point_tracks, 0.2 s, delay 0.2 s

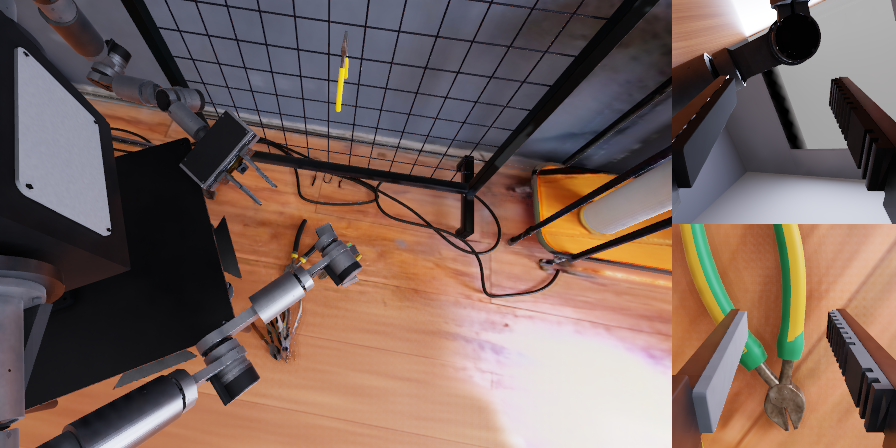R 21 117 949, 13 26 96, 43 86 -29, 35. L -154 -69 667, 73 67 -10, 67 -74 -6, 42. Camera 991, 3 -37 -93
0: (337.9, 256.2, 0.834)
1: (339.0, 254.4, 0.957)
2: (346.9, 270.4, 0.941)
10: (224.8, 155.2, 0.679)
11: (273.6, 181.1, 0.666)
12: (254.6, 202.6, 0.669)

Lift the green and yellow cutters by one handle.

0: (339.2, 258.5, 0.855)
1: (341.0, 256.1, 0.978)
2: (348.5, 272.0, 0.962)
10: (224.9, 155.3, 0.679)
11: (273.6, 181.2, 0.666)
12: (254.6, 202.7, 0.669)
